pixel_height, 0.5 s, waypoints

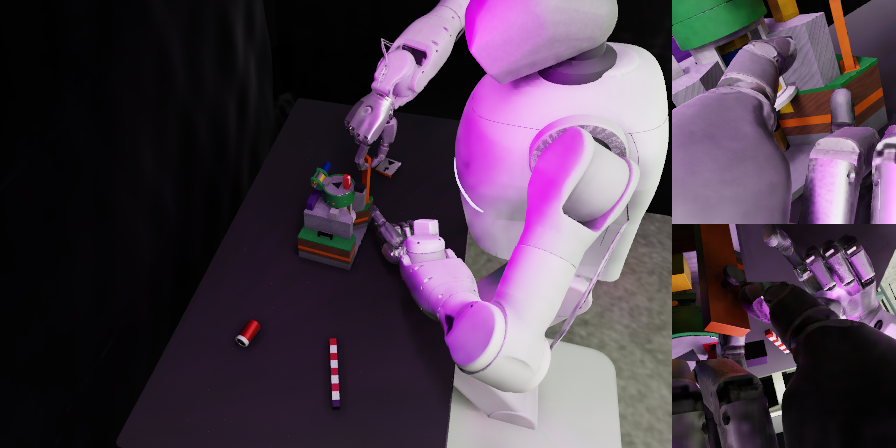R 77 804 948, -2 99 -16, 91 8 41, 6, tips -43 -87 195, -42 -97 193, -28 -77 98, -6 -78 91, 12 -85 82. L 96 890 882, -36 -30 88, 24 89 40, 38, tips -50 73 197, -48 120 197, -26 79 99, -6 81 93, 13 87 83. Camera 994, 0 72 69, 100 0 0

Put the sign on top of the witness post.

R370167190500500500516t498504502i498495502 L377213104500500500502t500501500
